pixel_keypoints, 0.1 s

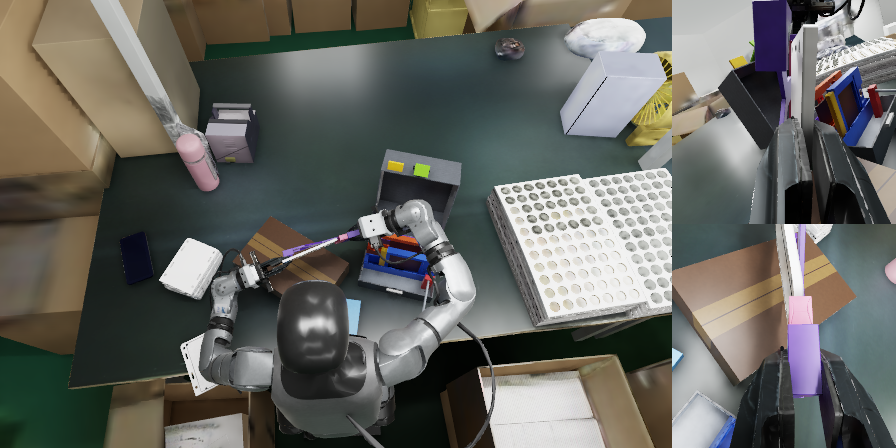R 41 26 1002, -80 29 53, -28 -95 10, 14. L -121 92 1016, 92 -40 -5, 39 92 -8, 6. Camera 1120, -2 -47 -88

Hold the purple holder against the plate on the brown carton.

R559494500517522501516510499 L413580501457558502454548501
